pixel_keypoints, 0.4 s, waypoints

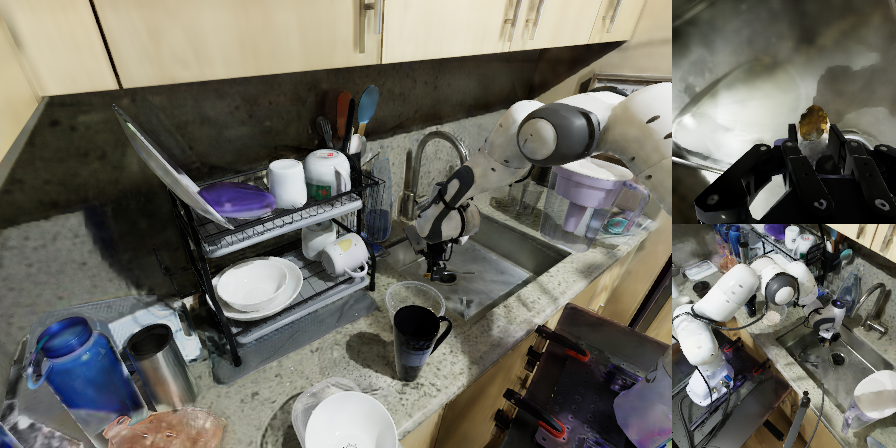R 334 176 1132, 2 86 51, -10 -51 86, 35. Camera 803, -2 -85 -52

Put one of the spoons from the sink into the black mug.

R618498393606553395602548371
